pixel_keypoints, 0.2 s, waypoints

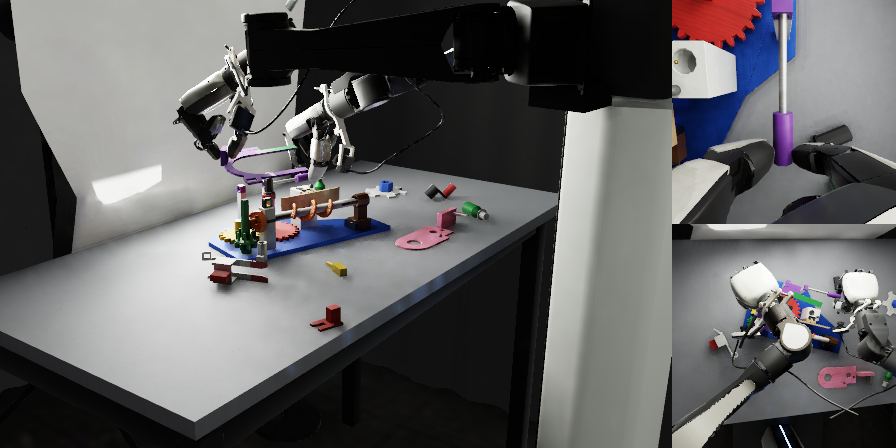R -57 -102 1618, -14 97 21, -59 -25 77, 12, tips -13 -91 78, -13 -52 82, -23 -74 14, -41 -74 7, -58 -73 -5. L -201 -125 1412, 11 81 58, -99 9 6, 10, tips 14 -89 75, 14 -53 75, 18 -72 14, 35 -73 4, 53 -71 -3. Camera 492, 0 -95 -31

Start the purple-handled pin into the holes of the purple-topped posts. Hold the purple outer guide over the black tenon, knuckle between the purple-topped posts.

R480341500475428503470426497t500500500i500500500 L383304525391395519402393520t500500500i500500500r500500500
